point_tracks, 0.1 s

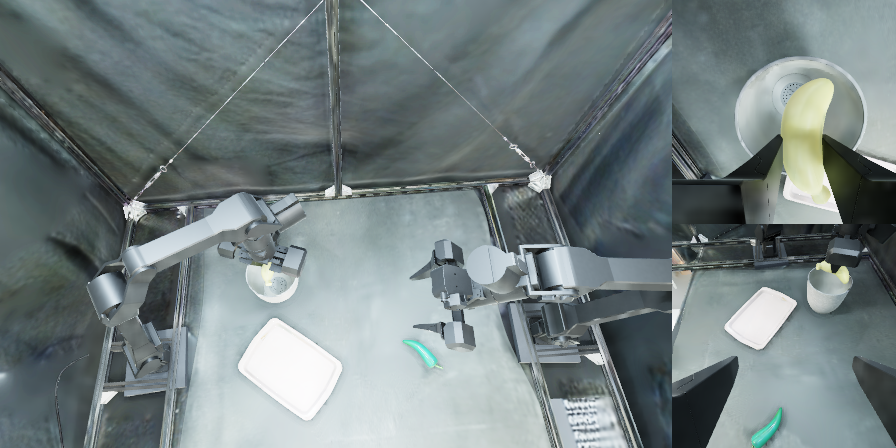R 151 142 729, -74 30 60, 2 -89 46, 86. L -156 94 913, 1 45 89, 96 25 -14, 23. Camera 1011, -2 -44 -90
0: (480.9, 288.5, 0.657)
1: (420.4, 330.7, 0.705)
2: (415.9, 274.1, 0.754)
10: (258.5, 243.5, 0.806)
11: (276.8, 267.2, 0.910)
12: (259.4, 262.3, 0.916)

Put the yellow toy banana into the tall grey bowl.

0: (480.9, 288.6, 0.657)
1: (420.4, 330.9, 0.705)
2: (415.8, 274.2, 0.753)
10: (258.8, 246.5, 0.817)
11: (272.4, 268.5, 0.923)
12: (264.4, 266.2, 0.926)
